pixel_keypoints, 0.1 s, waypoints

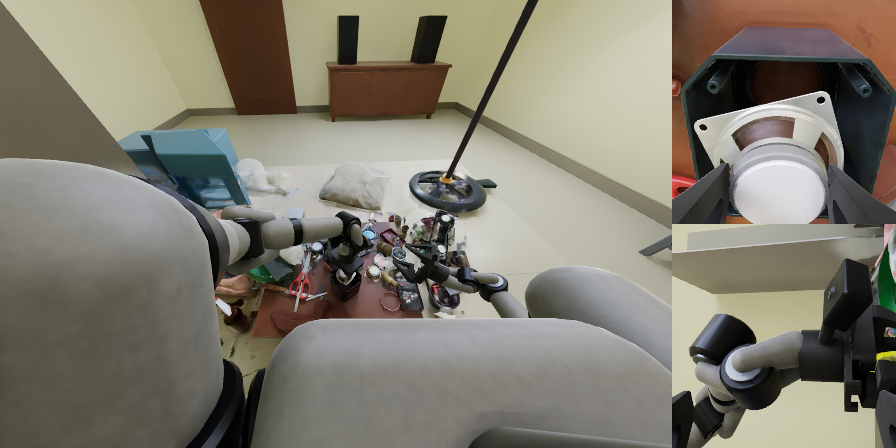R 207 97 591, -88 -45 17, -22 69 69, 84. L 35 171 682, 0 70 71, 62 56 -55, 43. Base. Camera 737, 0 -70 -72

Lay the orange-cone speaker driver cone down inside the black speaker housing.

R602574501575530494557560505 L511541506511572523508567488 B500500500
